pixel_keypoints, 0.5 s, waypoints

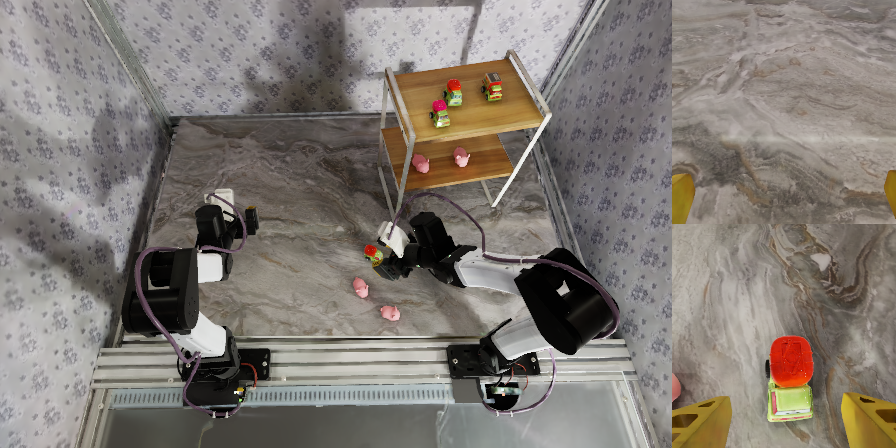R 116 77 988, -65 3 76, 47 -77 43, 57. L -278 -34 1039, -4 -53 84, 100 -5 2, 93. Camera 951, -2 -48 -88

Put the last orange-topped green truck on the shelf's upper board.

R576550530532566526546527527 L387518500417479500375482500
